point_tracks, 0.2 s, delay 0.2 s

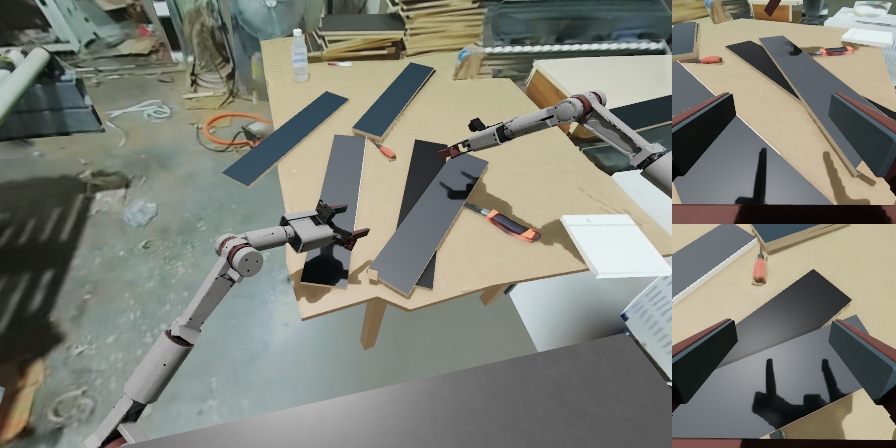R 325 -209 902, -36 1 93, 85 -42 33, 78. L 50 -11 767, 76 -16 63, 57 65 -51, 78. Base. Head -12 52. Camera 696, 0 -63 -78
0: (485.3, 138.7, 0.790)
1: (438.6, 155.9, 0.885)
2: (463.8, 144.1, 0.918)
10: (317.1, 228.1, 0.690)
11: (369.5, 233.1, 0.742)
12: (345.0, 206.8, 0.791)
base: (0.000, 0.000, 0.000)
head: (-0.209, 0.906)

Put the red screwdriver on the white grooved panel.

0: (485.3, 138.6, 0.790)
1: (438.6, 155.9, 0.885)
2: (463.8, 144.0, 0.918)
10: (317.1, 228.0, 0.690)
11: (369.6, 233.1, 0.741)
12: (345.0, 206.7, 0.791)
base: (0.016, 0.012, 0.012)
head: (-0.207, 0.905)
